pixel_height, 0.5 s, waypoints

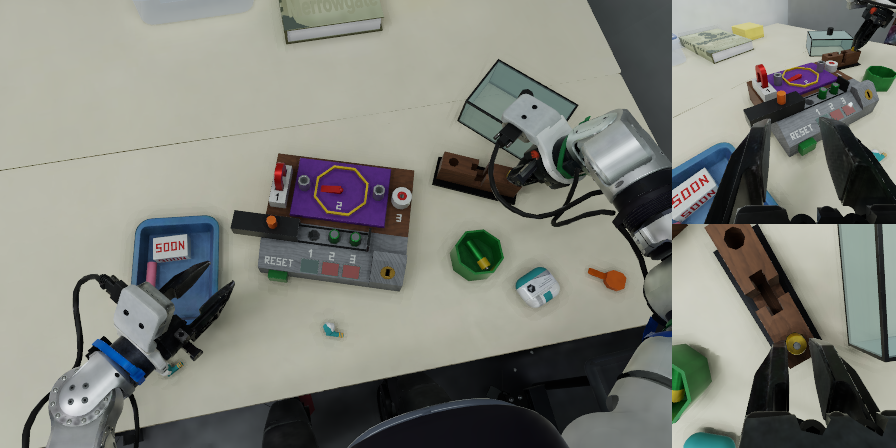R 252 632 311, -24 94 24, 72 1 70, 13. L -138 558 141, 60 24 77, 79 1 -62, 32. Camera 686, 0 94 35, 100 0 0

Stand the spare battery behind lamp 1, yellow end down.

R525163085500500500487 L285270146553543493501
